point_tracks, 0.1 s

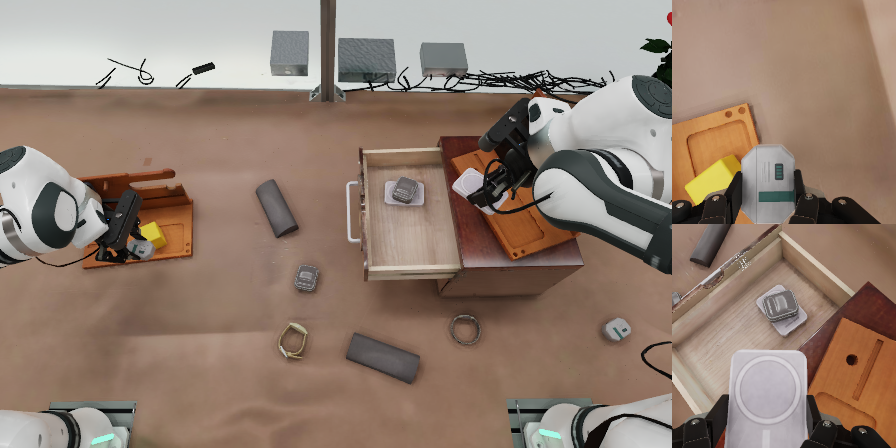R 290 -70 831, -28 24 93, 68 -63 37, 66. L -464 56 974, 22 46 86, -14 89 -44, 44. Camera 1021, 2 -45 -89
0: (523.7, 167.2, 0.719)
1: (469.3, 202.4, 0.815)
2: (493.0, 176.5, 0.847)
10: (101.6, 224.2, 0.871)
11: (133.0, 260.6, 0.960)
12: (142.4, 235.7, 0.988)

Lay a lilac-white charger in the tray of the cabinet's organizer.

0: (539.7, 168.9, 0.732)
1: (491.3, 193.4, 0.840)
2: (506.8, 181.7, 0.854)
10: (78.3, 223.7, 0.860)
11: (116.0, 252.2, 0.958)
12: (119.1, 242.8, 0.969)
